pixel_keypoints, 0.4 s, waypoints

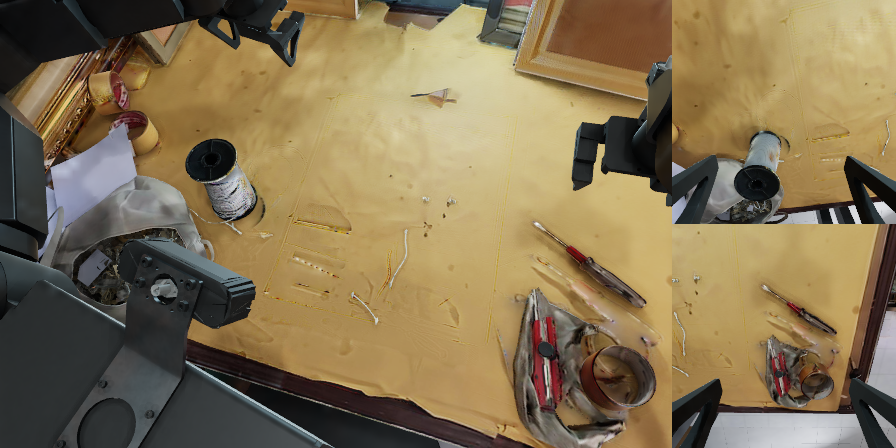R 340 -41 558, 13 39 91, 96 20 -22, 99. L -113 -267 724, 15 39 91, 88 37 -30, 99. Base. Camera 759, -11 -46 -88

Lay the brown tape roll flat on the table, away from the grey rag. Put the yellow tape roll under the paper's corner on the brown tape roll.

R850497539747540531851568533 L313176591380273584319255573 B500500500
